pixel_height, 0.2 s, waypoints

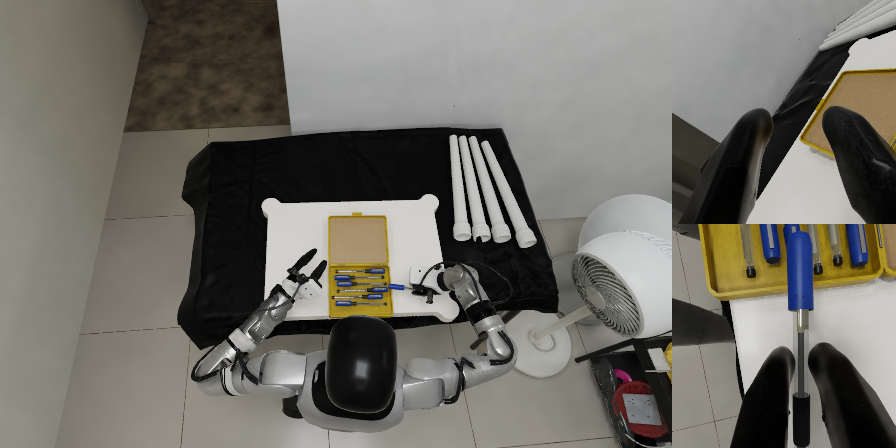R 237 1050 376, -50 86 13, 12 -8 99, 7. L -24 945 417, 60 0 80, 58 69 -44, 28. Camera 1155, 2 88 48, 100 -2 0

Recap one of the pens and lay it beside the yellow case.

R423295069506492500493 L314261210470499461501
